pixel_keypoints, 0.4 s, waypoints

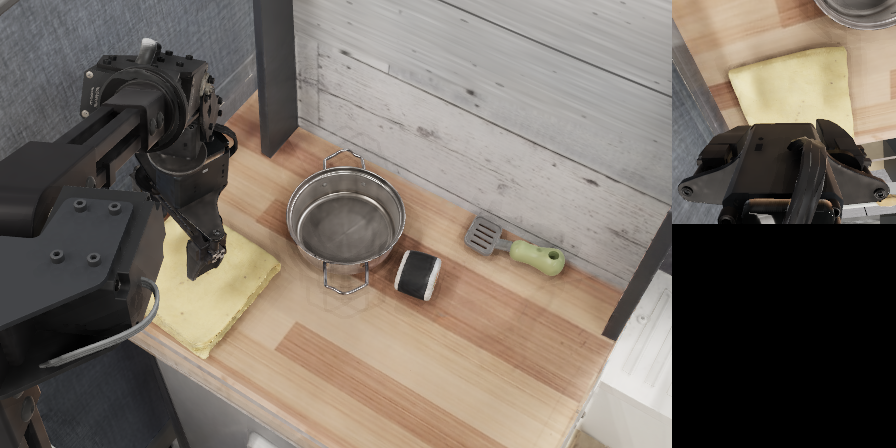R -121 9 676, -14 59 79, 65 66 -38, 51. Camera 615, 0 -57 -82

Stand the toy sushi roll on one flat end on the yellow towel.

R510378491443456495464584483
